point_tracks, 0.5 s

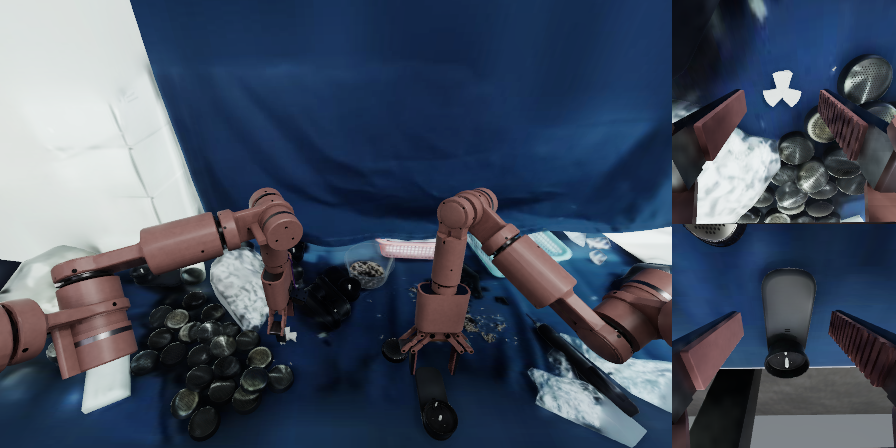R 190 290 635, 0 93 37, 100 1 -1, 71. L -114 230 725, 0 80 60, -14 60 -79, 62. Base. Camera 672, -1 -80 -60
0: (439.1, 320.4, 0.591)
1: (408.7, 369.5, 0.636)
2: (454.7, 370.1, 0.635)
10: (280.3, 289.8, 0.653)
11: (280.9, 341.7, 0.693)
12: (290.4, 310.9, 0.758)
base: (0.000, 0.000, 0.000)

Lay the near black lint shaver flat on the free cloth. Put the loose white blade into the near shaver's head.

0: (438.6, 320.5, 0.594)
1: (408.6, 369.1, 0.639)
2: (453.6, 369.8, 0.638)
10: (280.7, 291.0, 0.656)
11: (281.4, 342.4, 0.696)
12: (290.7, 312.0, 0.760)
